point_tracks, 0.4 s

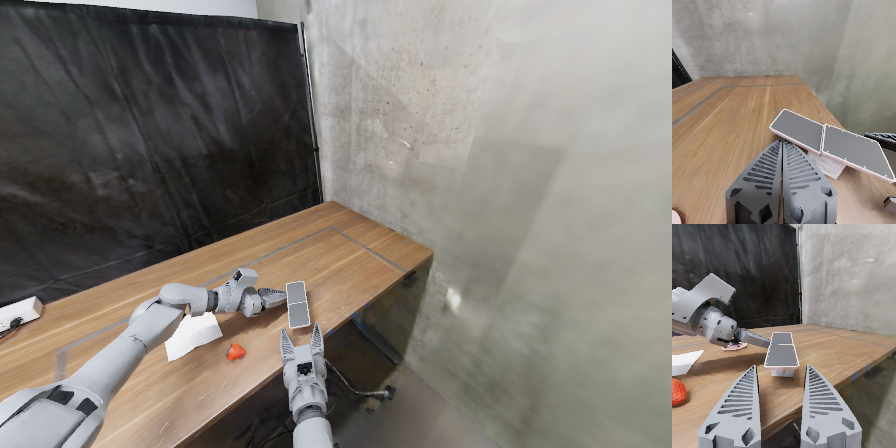R -105 310 723, -22 -33 92, 98 -11 19, 85. L -165 245 839, 70 15 70, 59 41 -69, 0. Base. Camera 679, 0 -86 -51
0: (304.3, 364.7, 0.613)
1: (282.2, 333.2, 0.713)
2: (317.9, 326.4, 0.733)
10: (254.8, 298.0, 0.755)
11: (289.0, 297.9, 0.832)
12: (286.3, 294.3, 0.846)
base: (0.000, 0.000, 0.000)

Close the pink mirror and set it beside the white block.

0: (304.1, 363.1, 0.615)
1: (281.7, 331.9, 0.715)
2: (317.9, 325.0, 0.736)
10: (256.5, 298.2, 0.756)
11: (290.6, 298.1, 0.832)
12: (287.8, 294.4, 0.846)
